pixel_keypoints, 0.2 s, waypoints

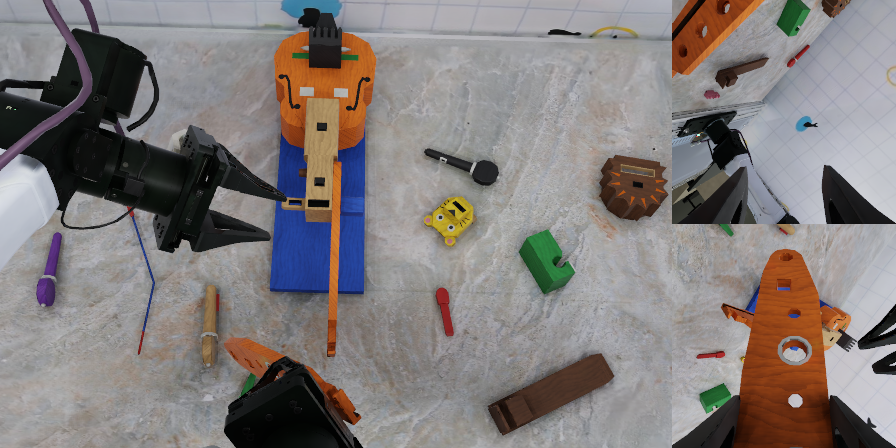R -33 136 594, -8 -32 94, -51 -80 -32, 45. L -65 -10 678, 87 27 42, 40 -87 -27, 38. Camera 841, 2 -47 -88

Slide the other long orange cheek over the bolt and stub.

R455803570489642518470626545 L308428494448443488423532489
